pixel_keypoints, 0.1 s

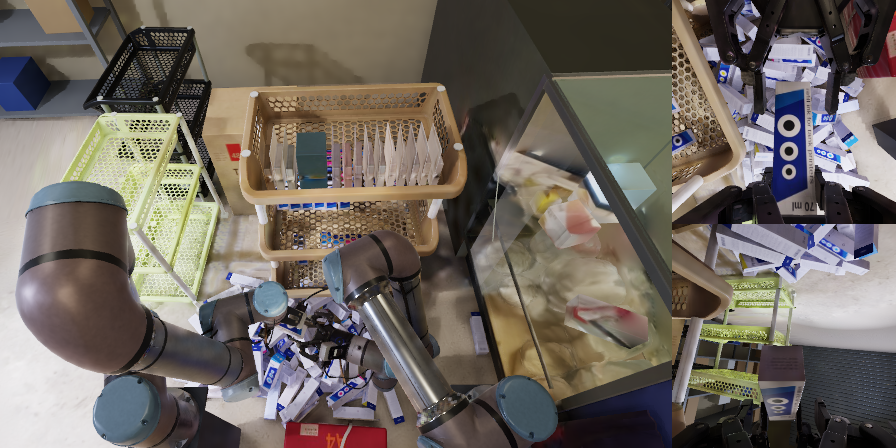R -116 308 1110, -92 -22 33, -35 84 -42, 63. L -185 278 1111, -14 37 92, -34 85 -40, 41. Camera 1028, -1 -56 -83

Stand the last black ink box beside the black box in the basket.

R502674486469637485459673488 L432626492431641500435631485
